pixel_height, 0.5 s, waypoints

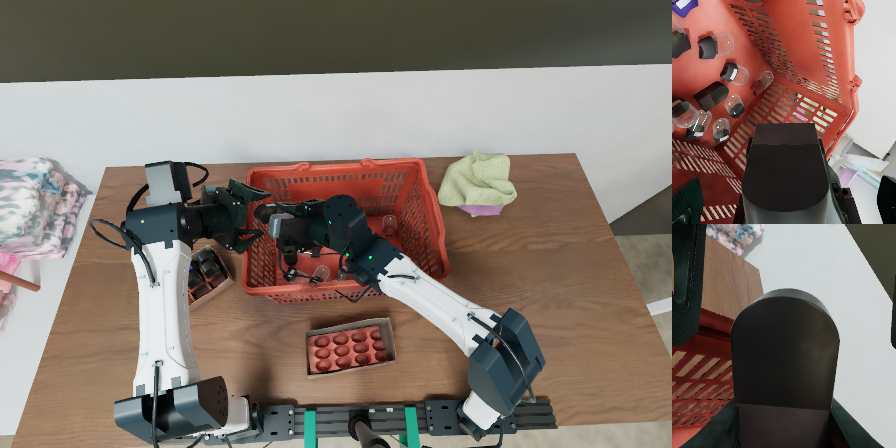R -115 622 348, -84 25 49, 18 -71 68, 37. L -150 595 332, 62 62 48, 26 -74 62, 85. Camera 916, 0 89 46, 100 0 0

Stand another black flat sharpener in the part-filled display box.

R280214294500500500490 L262214315498497502466
